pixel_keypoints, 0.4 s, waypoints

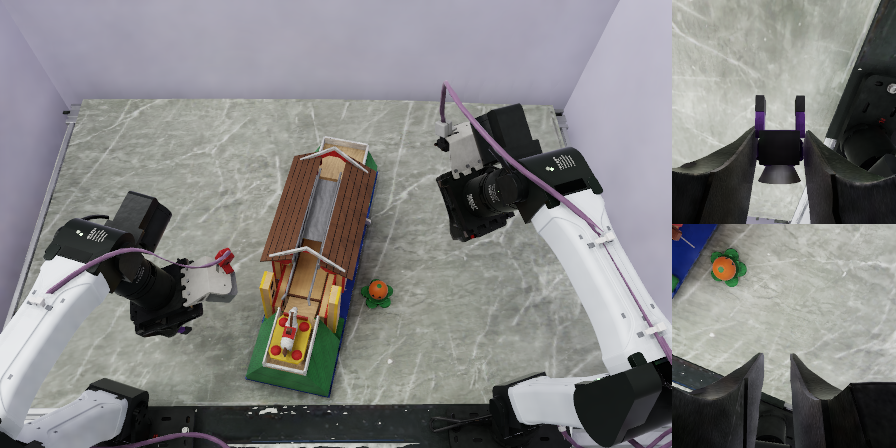R 191 7 862, -25 12 96, 89 -36 28, 19. L -254 150 867, 32 47 82, 22 81 -54, 32. Camera 974, 3 -52 -85

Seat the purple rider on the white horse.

R664492500611514499634499501 L318600468356647492360627467
